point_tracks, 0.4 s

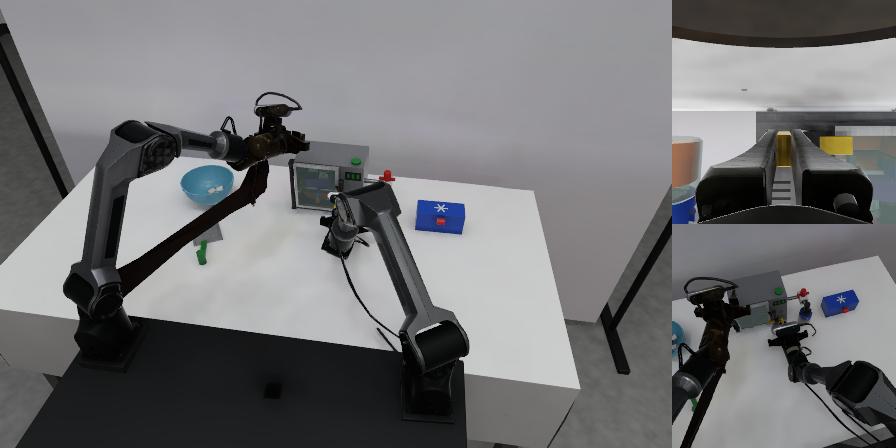R 42 -24 1343, 17 -31 93, -98 -12 14, 10. L -105 -223 1251, 39 -30 87, -92 -23 33, 33. Camera 888, 0 -76 -65
0: (344.8, 229.6, 1.231)
1: (356.8, 216.0, 1.341)
2: (346.1, 214.8, 1.345)
10: (271.0, 144.3, 1.147)
11: (285.6, 134.9, 1.260)
12: (304.0, 138.4, 1.242)

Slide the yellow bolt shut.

0: (342.9, 229.6, 1.231)
1: (353.7, 215.9, 1.342)
2: (345.0, 214.9, 1.345)
10: (271.1, 144.3, 1.147)
11: (285.5, 135.0, 1.260)
12: (304.3, 138.6, 1.242)
